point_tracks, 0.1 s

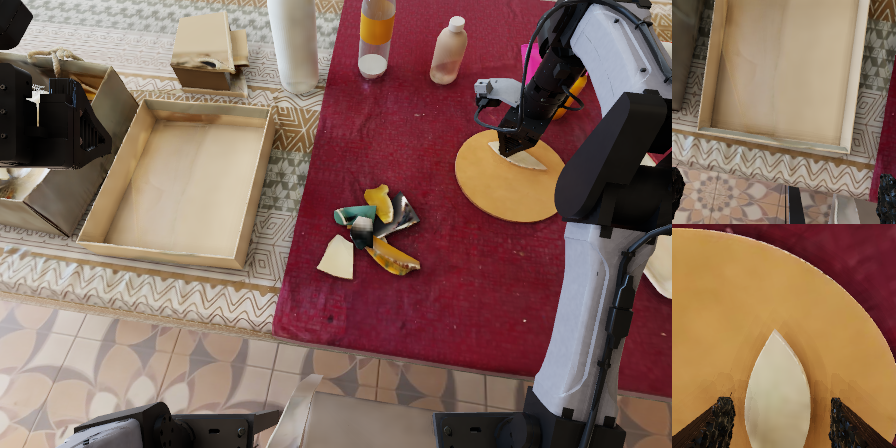R 329 -151 656, 0 47 89, 60 -71 37, 48. L -262 -75 321, 1 -1 100, 100 0 -1, 94. Camera 552, 0 -44 -90
0: (545.3, 92.2, 0.550)
1: (503.9, 154.8, 0.644)
2: (518.8, 132.2, 0.669)
10: (-123.0, 95.9, 0.201)
11: (111.7, 142.2, 0.320)
12: (-11.4, 142.4, 0.322)

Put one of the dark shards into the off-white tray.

0: (564.4, 64.0, 0.483)
1: (508.7, 134.3, 0.581)
2: (531.2, 112.9, 0.602)
10: (-123.1, 95.9, 0.201)
11: (111.7, 142.2, 0.320)
12: (-11.4, 142.4, 0.322)
